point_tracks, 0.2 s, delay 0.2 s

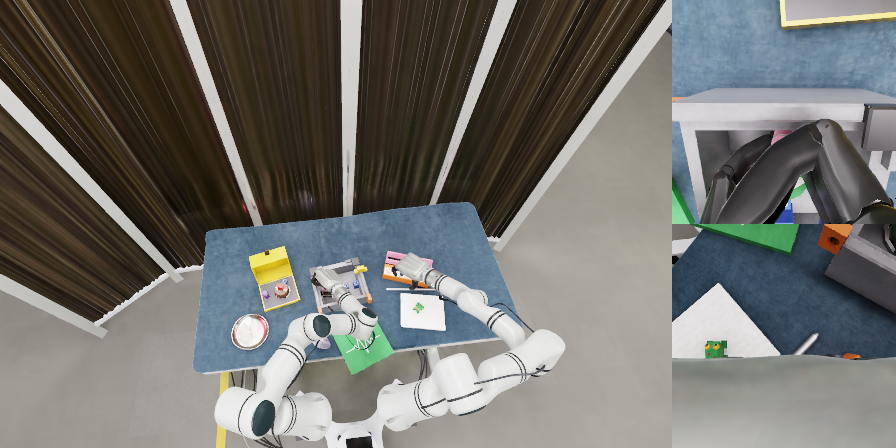R 248 208 1282, -24 73 64, -69 -59 42, 62, tips -22 88 121, -35 138 137, -30 86 77, -42 85 60, -61 80 54. L -46 249 1336, -9 57 82, -25 -81 54, 18, tips 9 94 109, 33 113 139, 31 83 84, 45 84 68, 61 80 58. Camera 1296, -3 -55 -83
0: (416.8, 259.1, 1.205)
1: (412.7, 288.6, 1.265)
2: (395.5, 273.7, 1.299)
3: (-0.022, 0.088, 0.121)
4: (-0.035, 0.138, 0.137)
5: (-0.030, 0.086, 0.077)
6: (-0.042, 0.085, 0.060)
7: (-0.061, 0.080, 0.054)
10: (326.2, 275.4, 1.238)
11: (322.8, 285.1, 1.346)
12: (325.1, 294.3, 1.325)
13: (0.009, 0.094, 0.109)
14: (0.033, 0.113, 0.139)
15: (0.031, 0.083, 0.084)
16: (0.045, 0.084, 0.068)
17: (0.061, 0.080, 0.058)

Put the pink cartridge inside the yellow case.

0: (416.8, 259.1, 1.205)
1: (413.5, 289.2, 1.263)
2: (394.8, 273.1, 1.300)
3: (-0.022, 0.088, 0.120)
10: (326.1, 273.4, 1.225)
11: (323.1, 284.9, 1.330)
12: (324.6, 291.1, 1.316)
17: (0.061, 0.081, 0.057)
